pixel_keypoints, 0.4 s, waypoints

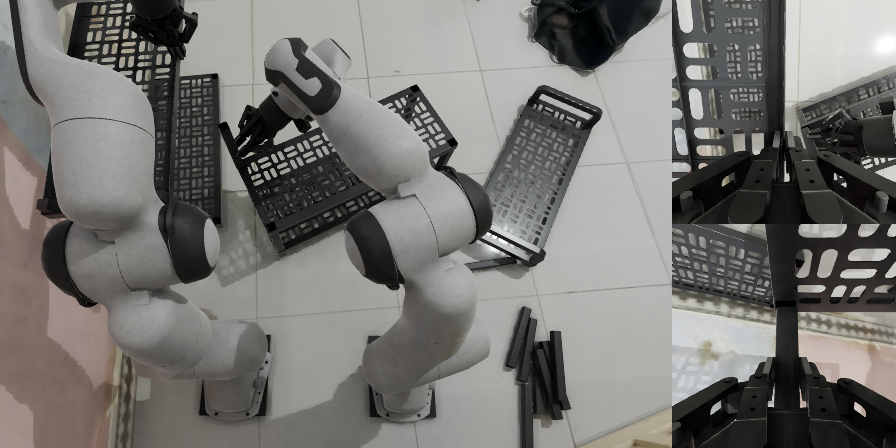R -231 -188 1010, -73 55 40, 46 83 -31, 21. L -317 -347 829, 0 36 93, 100 -7 3, 4. Camera 1190, 1 -35 -94

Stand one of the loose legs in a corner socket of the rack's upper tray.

R440339507404382504408392510 L318163500346240500337241500
